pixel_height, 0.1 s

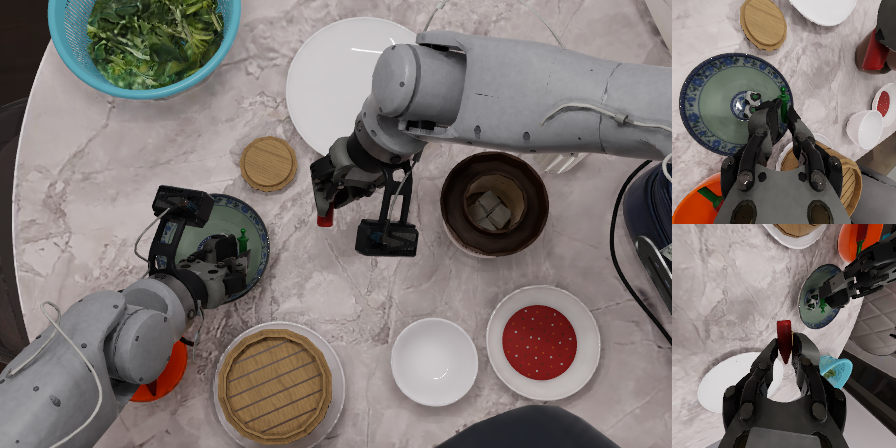R -11 1011 261, -43 86 -28, -89 -46 -6, 19. L -124 1064 197, 43 75 50, 90 -37 -22, 7. Camera 1153, 0 98 22, 100 0 0

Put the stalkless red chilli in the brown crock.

R376196144495505485485 L214248074501491505493
